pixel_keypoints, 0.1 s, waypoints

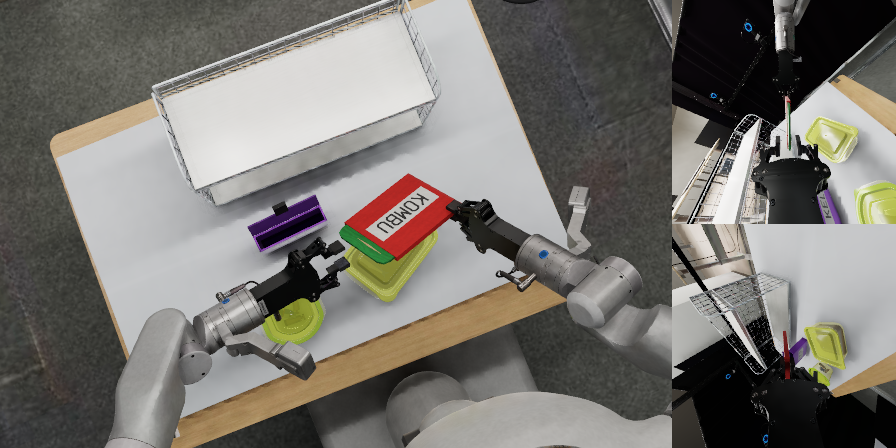R 180 -19 1189, -64 -43 64, 21 70 68, 9. L 0 50 1168, 84 -49 22, 23 70 67, 28. Camera 1378, 0 -8 -100

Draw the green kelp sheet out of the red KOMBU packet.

R680525502616468504618483499 L430613500504565499497536501
